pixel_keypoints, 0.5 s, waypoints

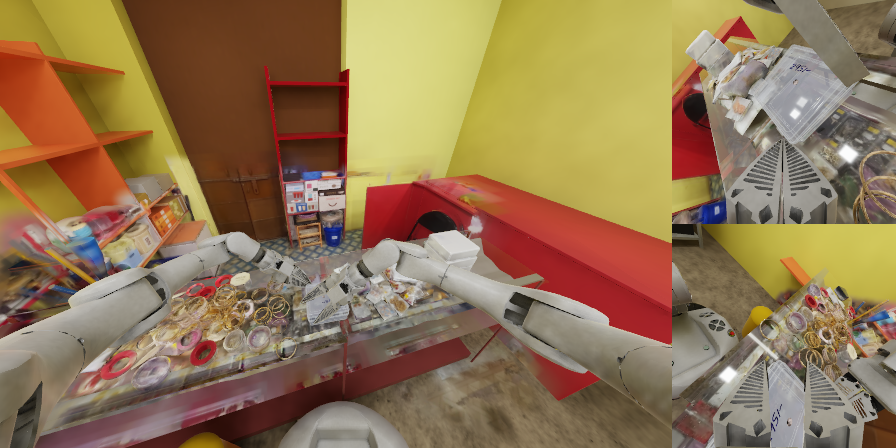R -86 295 643, -70 64 31, -61 -76 20, 68. L -114 253 788, 64 58 51, -41 82 -41, 0. Base. Camera 671, 0 -84 -54

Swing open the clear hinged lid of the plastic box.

R499591479482636479469596504 L451571500472594499474588499
